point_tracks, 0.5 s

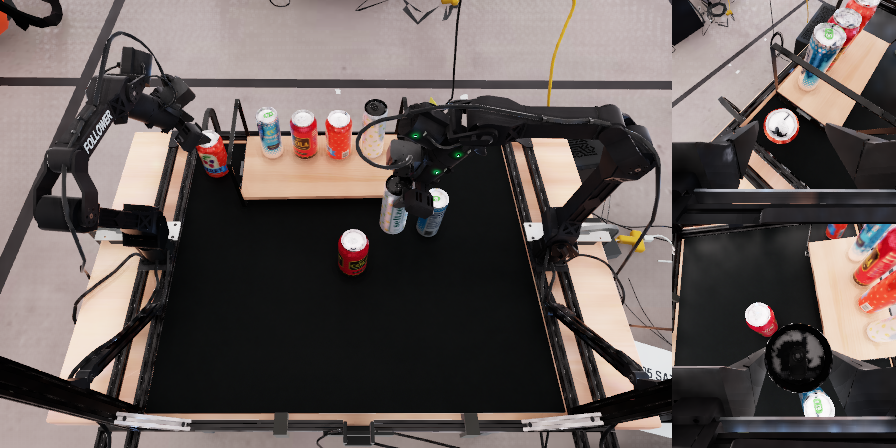R 123 -66 911, -49 42 77, 8 -85 51, 58. L -318 -222 1044, 50 8 86, 61 67 -42, 78. Camera 963, 0 -51 -86
0: (436.2, 160.3, 0.819)
1: (396.8, 207.5, 0.891)
2: (397.1, 176.1, 0.931)
10: (154.5, 112.7, 0.940)
11: (208.9, 140.7, 1.023)
12: (188.1, 116.0, 1.064)

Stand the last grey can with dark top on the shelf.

0: (415.6, 106.0, 0.864)
1: (376.3, 144.5, 0.949)
2: (386.1, 124.4, 0.979)
10: (151.0, 130.1, 0.953)
11: (205.9, 150.3, 1.043)
12: (179.7, 128.7, 1.079)
